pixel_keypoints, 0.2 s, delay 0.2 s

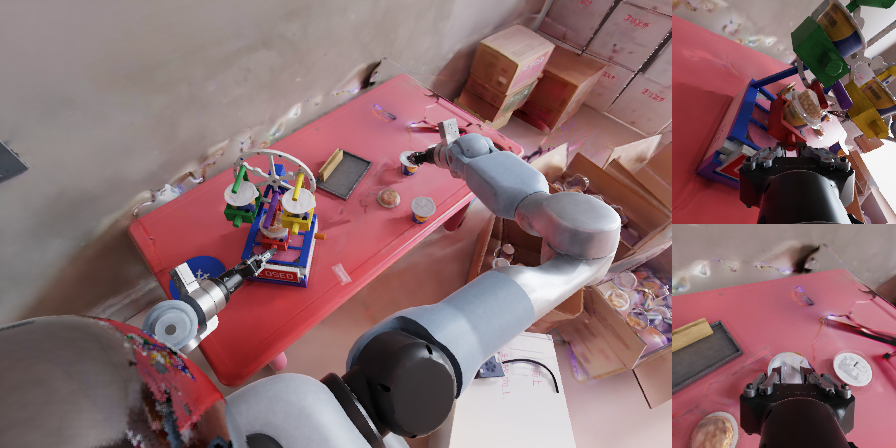R 242 -212 1118, -25 -15 95, 93 -30 20, 29. L -162 68 890, 51 -42 75, 70 -31 -64, 16. Camera 883, 0 -55 -83

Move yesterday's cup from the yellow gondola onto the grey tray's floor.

R596394491568400491585393493 L402579499439540505434543493
